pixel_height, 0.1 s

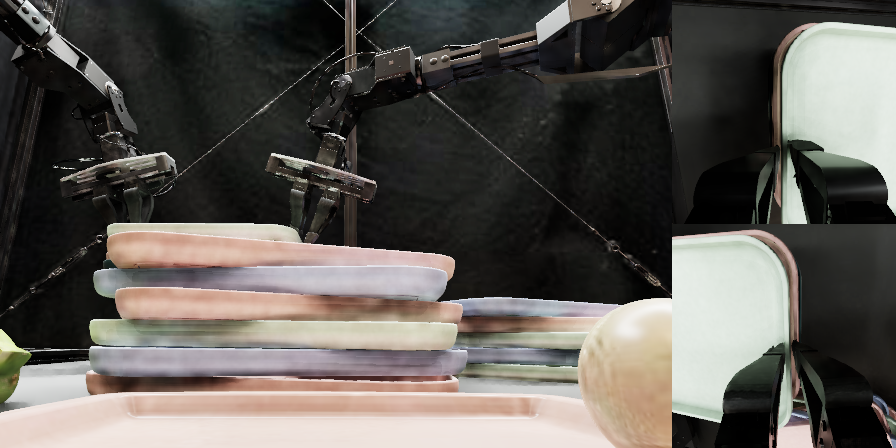R -49 -126 581, -29 94 19, 95 30 -6, 4. L -281 -129 589, 29 95 9, 96 -29 -4, 5. Camera 36, 0 -26 97, 100 -1 0

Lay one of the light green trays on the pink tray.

R301247157500500501496 L130244160500500500495
